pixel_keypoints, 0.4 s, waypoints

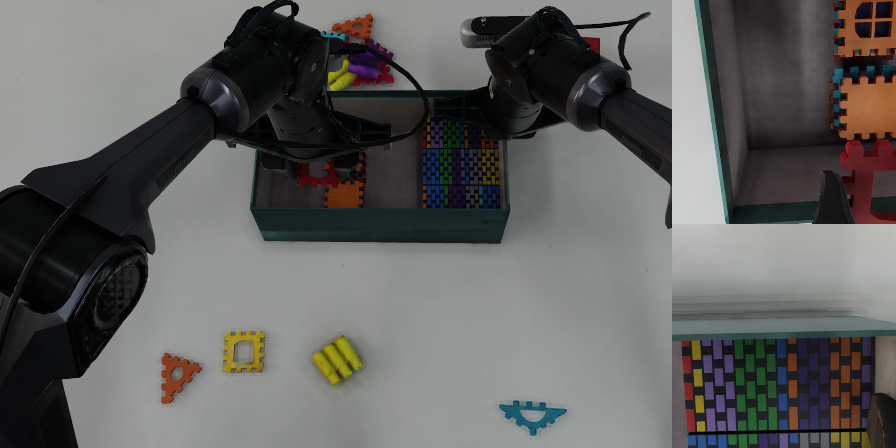R 195 -112 884, 9 17 98, 100 1 -10, 2. L -19 -63 822, 11 34 93, 99 2 -12, 47. Camera 856, -8 -40 -91

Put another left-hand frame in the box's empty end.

R680306500658358500673358500 L493284584529363574482363571
